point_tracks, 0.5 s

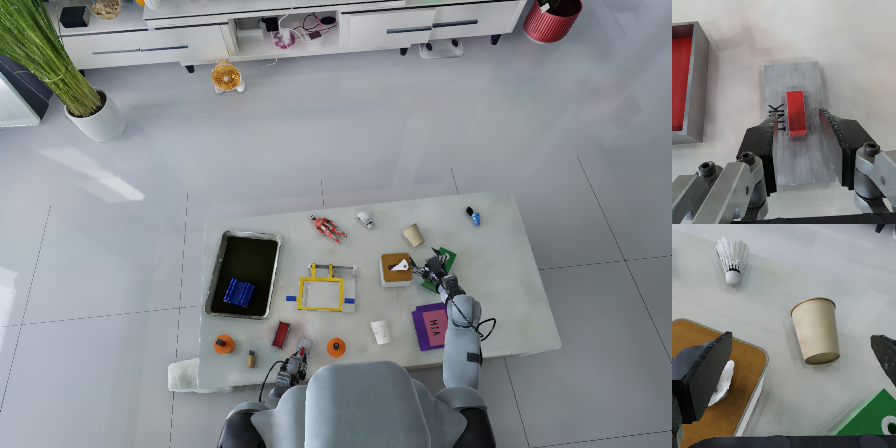R 319 110 1383, -24 -52 82, 91 -42 0, 88. L -129 483 1364, 18 -24 95, 96 24 -12, 27. Camera 1474, -1 -42 -91
0: (435.8, 273.5, 1.284)
1: (408.0, 259.3, 1.383)
2: (434.3, 247.2, 1.383)
10: (291.4, 375.4, 1.249)
11: (307.1, 356.6, 1.361)
12: (295.1, 353.0, 1.367)

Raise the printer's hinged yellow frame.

0: (420.1, 287.7, 1.267)
1: (394.6, 272.3, 1.367)
2: (415.9, 256.9, 1.351)
10: (288.5, 381.7, 1.218)
11: (304.7, 361.9, 1.330)
12: (292.4, 358.2, 1.335)
